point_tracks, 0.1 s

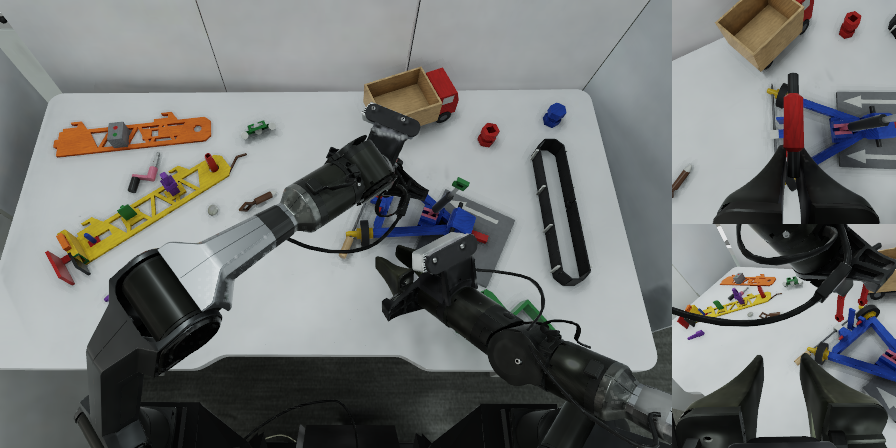R 80 51 677, -58 -40 71, 81 -38 45, 30. L 76 -79 765, 21 -7 98, 89 42 -16, 8. Camera 847, -2 -40 -92
0: (456.4, 304.0, 0.592)
1: (378.8, 267.2, 0.666)
2: (405.6, 252.7, 0.688)
10: (373.6, 172.4, 0.648)
11: (391.3, 178.4, 0.762)
12: (375.7, 171.5, 0.767)

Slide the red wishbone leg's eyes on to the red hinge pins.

0: (430.8, 313.2, 0.619)
1: (364.0, 274.7, 0.701)
2: (391.3, 263.3, 0.721)
10: (373.6, 172.4, 0.648)
11: (389.2, 177.5, 0.763)
12: (377.8, 172.4, 0.766)
